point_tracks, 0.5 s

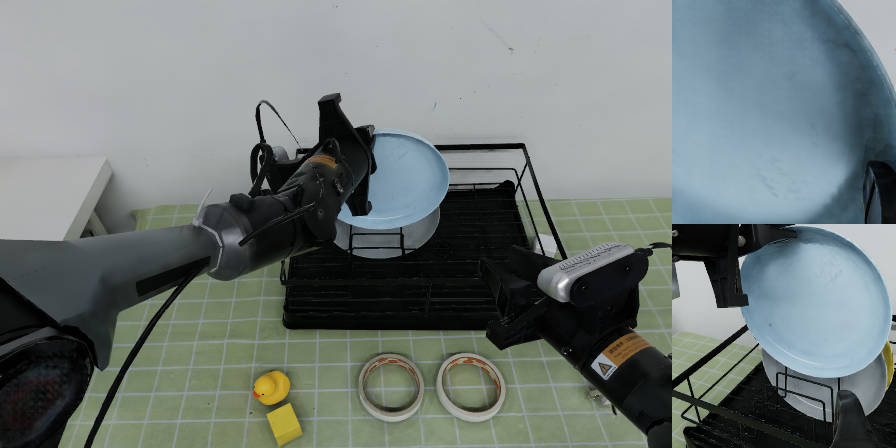R 174 41 506, -44 -52 73, 89 -31 33, 30. L 35 -110 606, 35 -51 79, -27 -86 -43, 4. Camera 669, -5 -67 -74
0: (597.6, 342.9, 0.418)
1: (482.8, 271.4, 0.498)
2: (519.9, 255.5, 0.514)
10: (329.4, 177.5, 0.511)
11: (361.7, 127.3, 0.600)
12: (366.5, 145.3, 0.611)

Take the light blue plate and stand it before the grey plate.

0: (597.6, 342.9, 0.419)
1: (482.6, 271.5, 0.498)
2: (520.0, 255.5, 0.515)
10: (329.2, 193.5, 0.521)
11: (361.1, 144.0, 0.612)
12: (365.0, 158.5, 0.621)
